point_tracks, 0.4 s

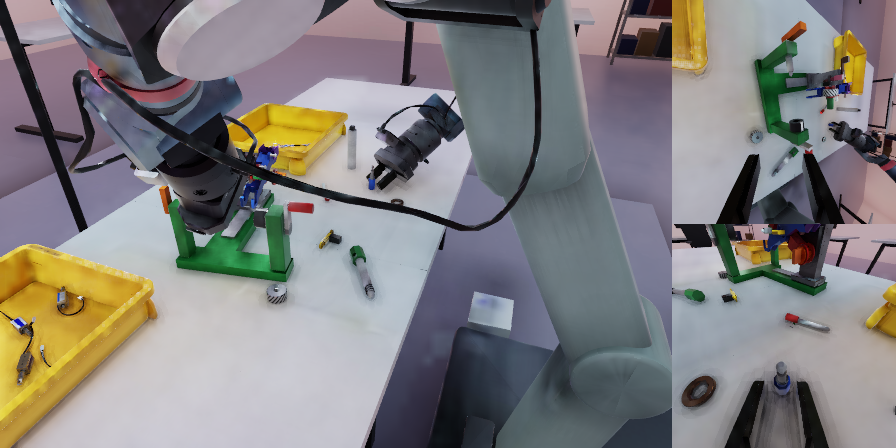R 99 -106 1125, -73 68 -13, -54 -45 71, 30. L -162 -27 657, -2 33 95, 30 -90 32, 43. Camera 538, -1 -84 -54
0: (408.8, 150.9, 1.141)
1: (381.3, 185.8, 1.107)
2: (369.3, 178.4, 1.143)
10: (204.9, 169.6, 0.544)
11: (233.9, 187.0, 0.667)
12: (217.9, 224.8, 0.647)

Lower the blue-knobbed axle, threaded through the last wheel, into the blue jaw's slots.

0: (408.6, 150.6, 1.141)
1: (377.5, 183.2, 1.118)
2: (372.7, 180.2, 1.132)
10: (204.9, 169.6, 0.544)
11: (233.9, 186.9, 0.667)
12: (217.8, 224.9, 0.647)
